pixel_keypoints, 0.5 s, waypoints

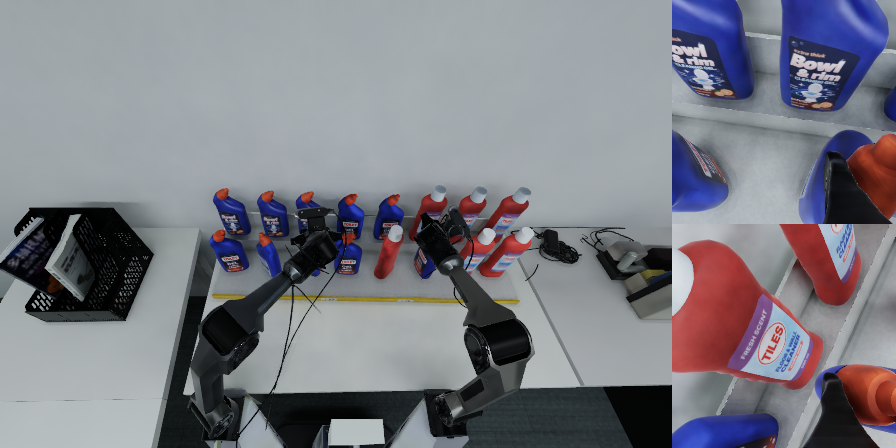R 314 35 885, 38 0 92, 41 89 -18, 32. L -66 32 867, -17 -12 98, 98 -9 16, 32. Camera 947, 3 -62 -79

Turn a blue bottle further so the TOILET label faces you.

R614526492596512496601518508 L465525501482517492476513506
